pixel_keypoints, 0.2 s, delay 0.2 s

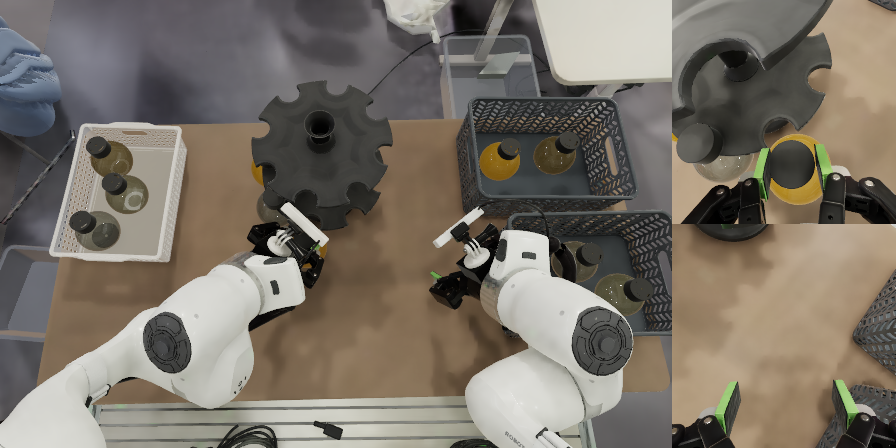R 213 67 773, -19 -16 97, 78 -63 5, 85. L -57 26 775, 40 -32 86, 78 60 -14, 41. Camera 862, 0 -32 -95

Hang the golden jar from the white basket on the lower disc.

R652583500596581500637529500 L440540514484516513462491511
